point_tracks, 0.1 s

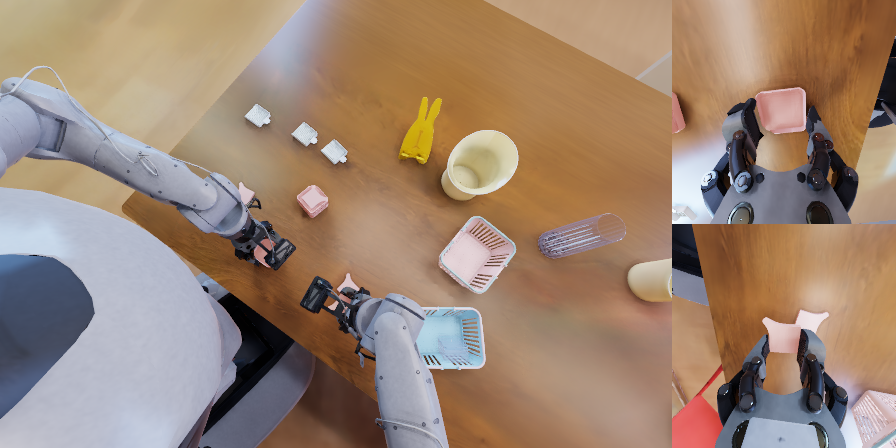R 20 191 766, -32 7 95, 49 -84 23, 41. L -180 71 837, 26 45 85, -63 75 -21, 63. Camera 847, 1 -25 -97
0: (365.0, 315.0, 0.653)
1: (338.3, 317.1, 0.759)
2: (350.8, 293.8, 0.773)
10: (242.3, 231.2, 0.734)
11: (254.8, 264.0, 0.828)
12: (276.6, 239.4, 0.845)

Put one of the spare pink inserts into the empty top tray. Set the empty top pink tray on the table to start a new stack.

0: (366.0, 315.1, 0.652)
1: (340.7, 314.8, 0.761)
2: (350.6, 296.3, 0.772)
10: (242.5, 231.3, 0.734)
11: (256.9, 261.9, 0.830)
12: (274.9, 241.6, 0.844)
